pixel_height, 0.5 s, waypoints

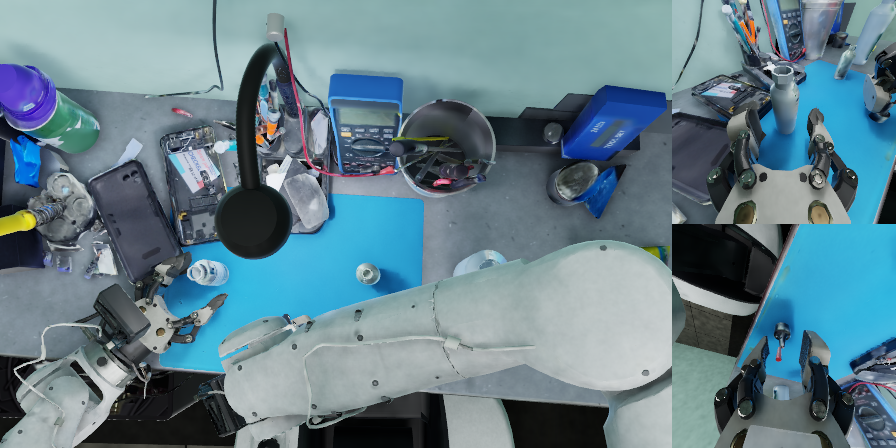R -95 858 -77, 0 100 0, -45 0 89, 44. L -230 847 19, 73 10 68, 68 0 -73, 62. Camera 890, -6 99 11, 100 6 0

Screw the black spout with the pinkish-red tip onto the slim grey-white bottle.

R303350021500498500499 L211273040500501500499
